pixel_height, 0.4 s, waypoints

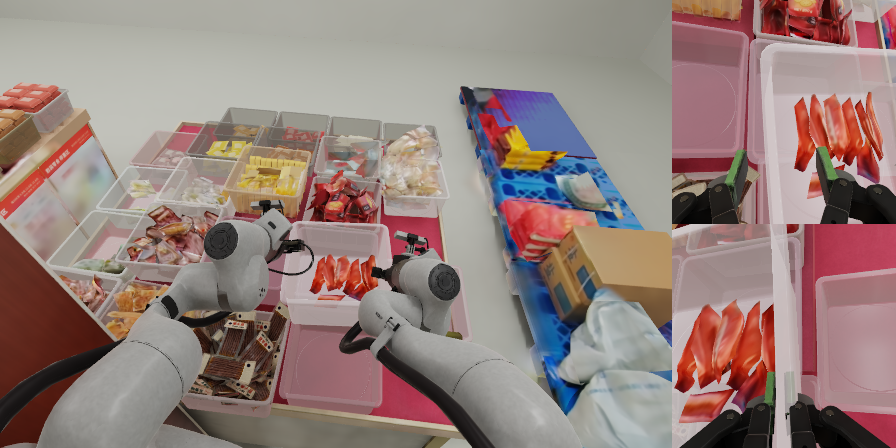R 168 830 582, -17 79 59, 97 25 -4, 12. L -111 761 616, 24 78 58, 97 -24 -8, 65. Camera 1191, 2 73 68, 100 -3 0

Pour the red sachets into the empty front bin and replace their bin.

R387266382504504502488 L290250419501499497501
